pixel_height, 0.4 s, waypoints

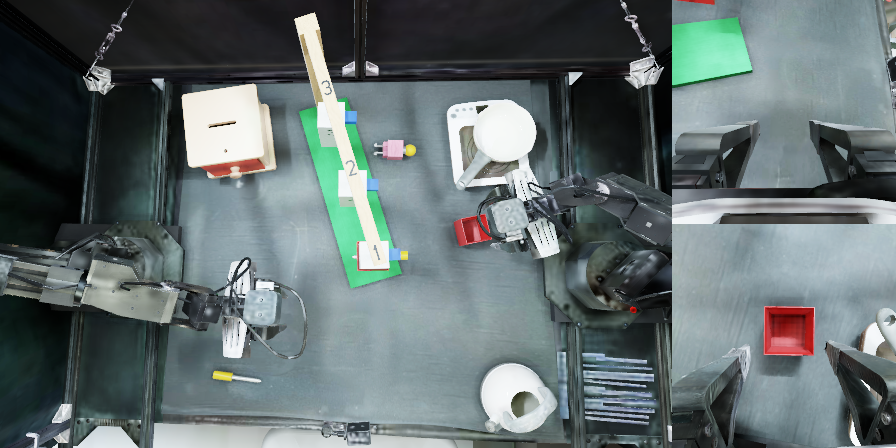R 251 762 82, -48 87 -14, -25 2 97, 64. L -135 721 -72, 62 77 -13, -1 -15 -99, 43. Camera 851, -5 99 11, 100 5 0

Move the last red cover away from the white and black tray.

R491226089500500500501 L242361102505515557499
